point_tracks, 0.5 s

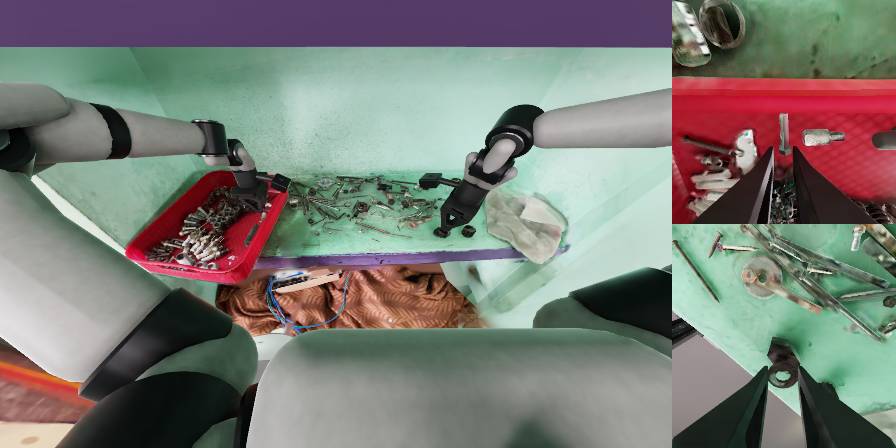R 288 0 543, -8 66 75, 65 -54 54, 25. L -223 -48 621, 6 70 71, -14 71 -69, 16. Base. Camera 434, 1 -69 -72
0: (474.3, 187.1, 0.453)
1: (444.4, 228.7, 0.531)
2: (450.7, 219.2, 0.556)
10: (245.4, 172.1, 0.536)
11: (257.8, 211.9, 0.609)
12: (262.5, 203.9, 0.633)
base: (0.000, 0.000, 0.000)

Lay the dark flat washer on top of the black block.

0: (473.7, 186.2, 0.454)
1: (444.4, 227.3, 0.533)
2: (450.1, 218.6, 0.555)
10: (245.4, 172.1, 0.536)
11: (257.6, 212.1, 0.608)
12: (262.6, 203.8, 0.634)
